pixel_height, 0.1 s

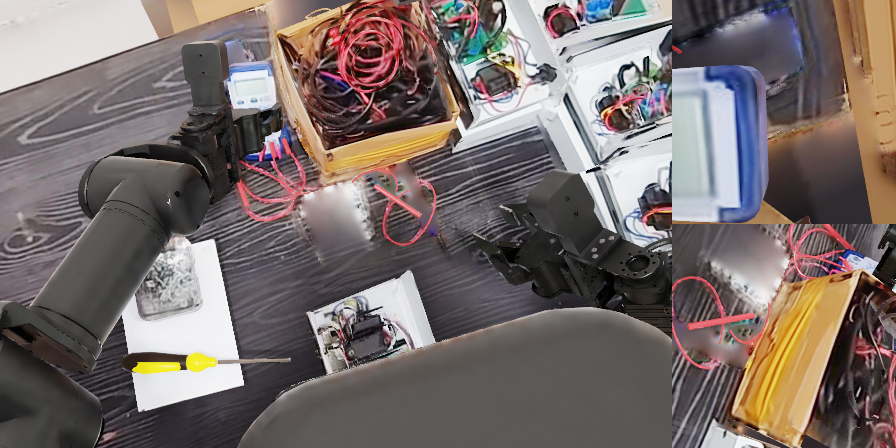R 196 764 181, -47 75 47, 71 0 70, 40. L -127 887 390, 16 75 64, 98 -17 -4, 78. Camera 939, 0 97 24, 100 0 0

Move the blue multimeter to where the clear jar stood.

R497229174500500500502 L250111054498489513480
